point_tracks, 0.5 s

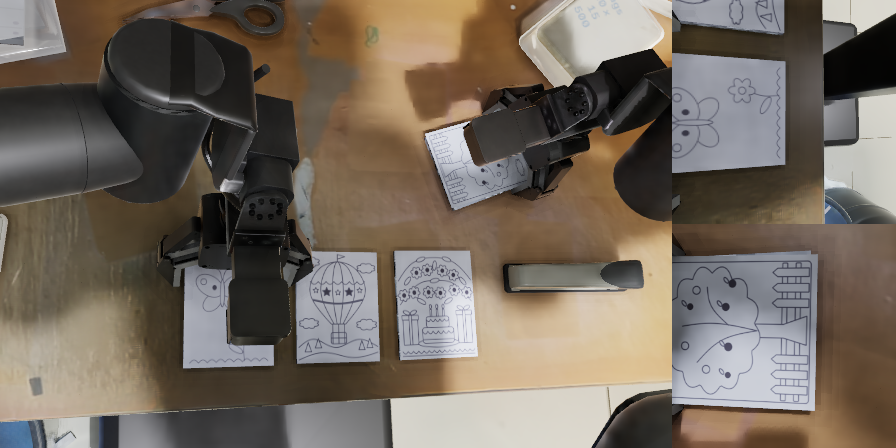R 209 -89 825, -27 17 95, -33 -94 8, 94. L -109 59 686, -24 53 81, -96 -3 -27, 105. Camera 706, 27 -17 -95
0: (560.1, 121.4, 0.711)
1: (519.6, 195.2, 0.821)
2: (487.7, 109.9, 0.830)
10: (246.5, 219.1, 0.588)
11: (168.6, 280.8, 0.669)
12: (290.5, 281.3, 0.703)

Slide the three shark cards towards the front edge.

0: (498.5, 117.1, 0.692)
1: (476.2, 184.2, 0.808)
2: (421.3, 114.7, 0.804)
10: (246.5, 219.2, 0.588)
11: (168.0, 280.8, 0.669)
12: (291.2, 281.5, 0.703)
